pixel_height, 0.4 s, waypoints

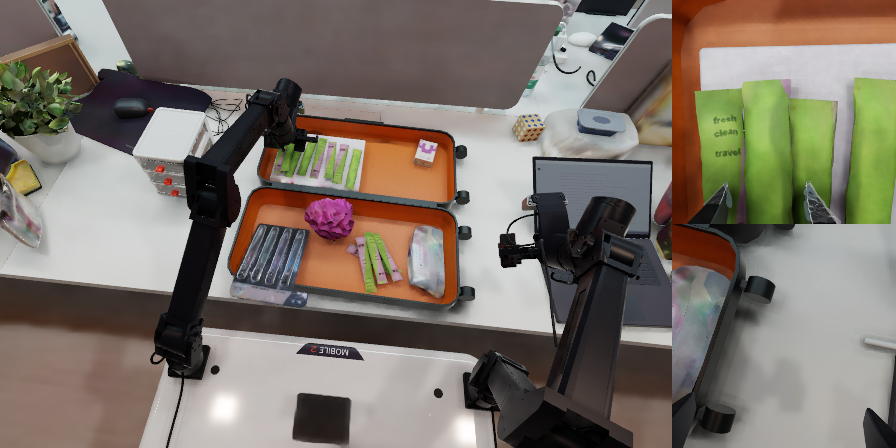R 387 655 354, -4 83 56, 100 0 7, 88. L -115 788 731, 5 92 38, 99 0 -15, 34. Camera 842, 2 85 52, 100 -2 0

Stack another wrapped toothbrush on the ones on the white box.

R524245187500500500500 L289141087500500500500
